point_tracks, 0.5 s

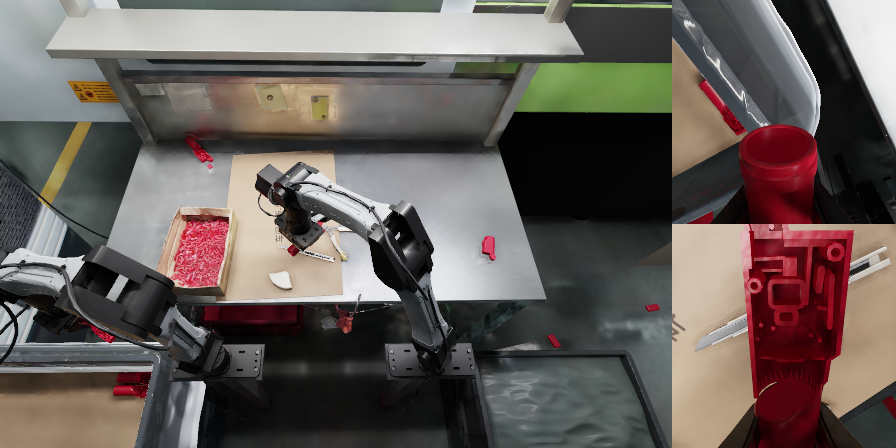R -90 48 924, -5 52 85, 74 59 -32, 25. L -534 205 805, 0 53 85, 48 -74 47, 25. Camera 1077, 2 -53 -85
0: (298.4, 217.2, 0.822)
1: (293.6, 237.7, 0.931)
2: (306.4, 248.6, 0.917)
10: (54.2, 298.2, 0.704)
11: (97.9, 309.5, 0.816)
12: (81.4, 327.3, 0.795)

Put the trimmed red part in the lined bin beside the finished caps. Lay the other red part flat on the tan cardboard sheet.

0: (277.1, 220.7, 0.811)
1: (278.4, 243.4, 0.917)
2: (284.3, 248.2, 0.912)
10: (34.9, 346.5, 0.677)
11: (77.2, 356.3, 0.784)
12: (70.8, 365.7, 0.773)
